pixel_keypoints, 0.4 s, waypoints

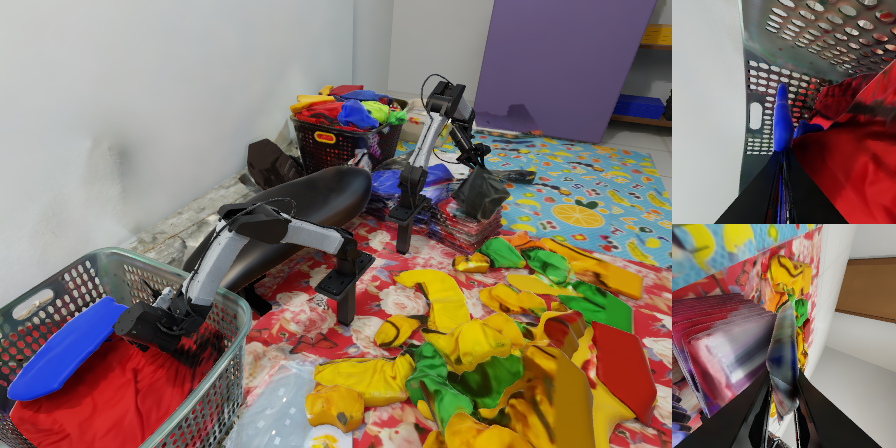R 570 -217 1534, 45 86 -23, 42 -44 -79, 23. L -512 231 924, -84 -6 53, 32 75 59, 5. Camera 957, 0 -83 -56

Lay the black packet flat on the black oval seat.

R628358477645398475649392484 L320674524294657522290651527
